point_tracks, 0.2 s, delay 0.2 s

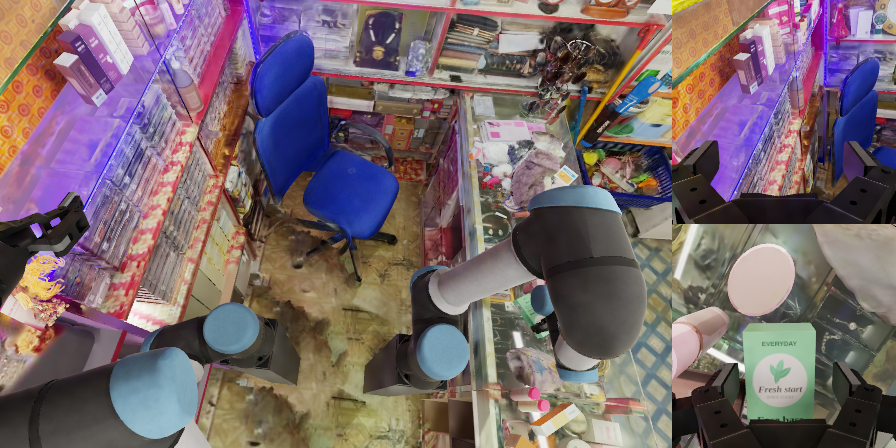R 644 308 1069, -2 46 89, -91 36 -21, 65. L -377 -26 430, -20 -58 79, 98 -8 19, 85. Camera 1122, 2 -46 -89
0: (568.2, 314.7, 0.963)
1: (554.8, 317.8, 1.078)
2: (533.4, 329.5, 1.060)
10: (-27.7, 269.0, 0.336)
11: (80.2, 200.1, 0.440)
12: (-16.6, 205.5, 0.420)

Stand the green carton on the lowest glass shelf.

0: (564.3, 316.1, 0.979)
1: (551.5, 319.0, 1.094)
2: (530.3, 330.5, 1.076)
10: (-28.0, 269.0, 0.335)
11: (80.0, 200.0, 0.440)
12: (-16.8, 205.5, 0.420)
